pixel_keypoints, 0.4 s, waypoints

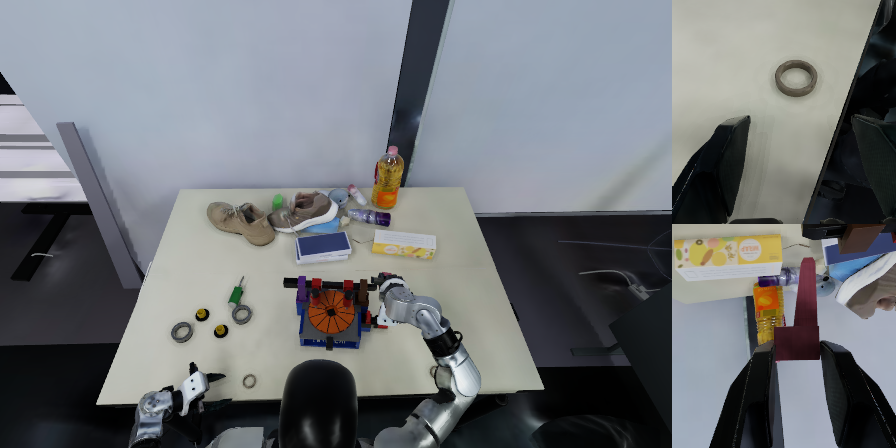R 129 131 867, 0 -20 98, -99 -13 -3, 23. L -285 422 880, 76 4 65, 45 69 -56, 59. Camera 987, 3 -66 -75

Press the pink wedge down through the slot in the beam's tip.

R552602517549574513541573515 L340767500394766503385726498
